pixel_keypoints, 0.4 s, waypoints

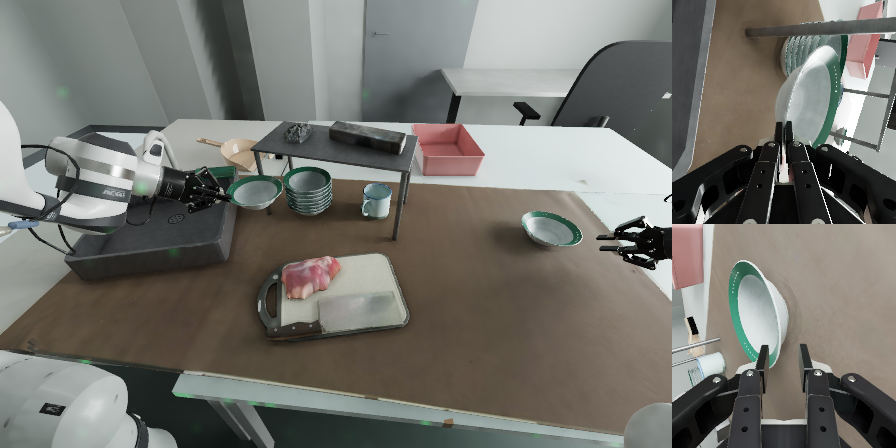R 713 50 764, -46 5 89, 38 92 14, 29. L -299 -72 783, 72 18 67, 49 -81 -31, 6. Camera 623, -2 -76 -65

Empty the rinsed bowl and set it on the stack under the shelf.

R834529500764514499769543501 L365445453412455472409463468
